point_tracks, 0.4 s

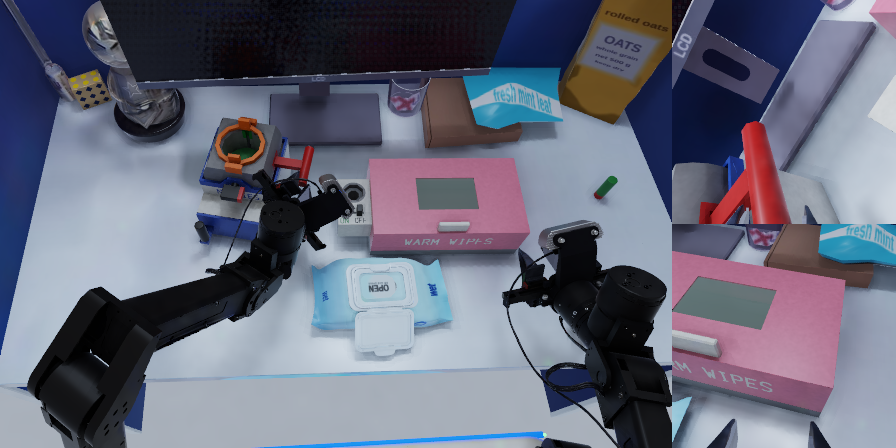R 296 43 769, -21 -54 81, 97 -19 13, 35. L -59 -69 866, 16 -69 71, 50 68 54, 28. Camera 851, 2 -46 -89
0: (582.5, 307.2, 0.671)
1: (517.0, 256.7, 0.765)
2: (551.0, 249.6, 0.773)
10: (284.1, 233.1, 0.781)
11: (308.1, 193.2, 0.879)
12: (293.0, 172.8, 0.853)

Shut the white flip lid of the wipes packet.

0: (582.4, 307.2, 0.671)
1: (517.0, 256.7, 0.765)
2: (551.0, 249.5, 0.773)
10: (274.0, 257.3, 0.746)
11: (302.6, 212.2, 0.839)
12: (296.0, 202.9, 0.830)
